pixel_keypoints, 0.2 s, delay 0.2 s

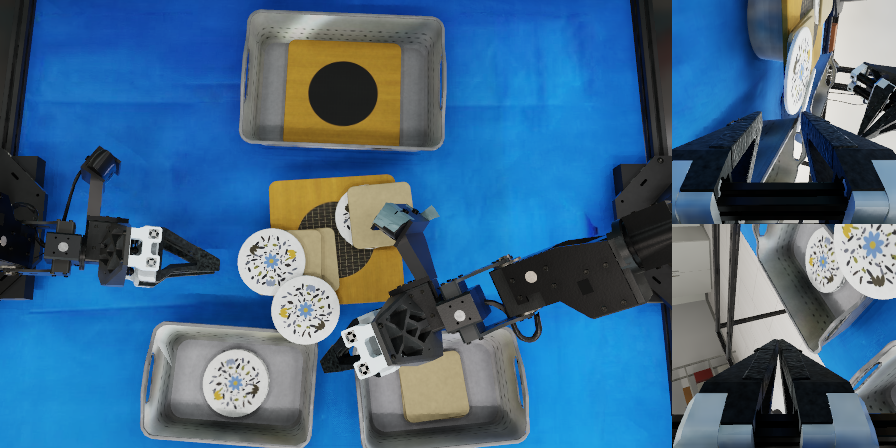R -4 142 624, -82 41 40, 43 -2 90, 0. L -154 47 714, 93 10 35, 36 -18 -92, 28. Camera 786, 1 -21 -98

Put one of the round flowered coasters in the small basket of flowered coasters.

R680505566566547523575548562 L281574484390602490383598486
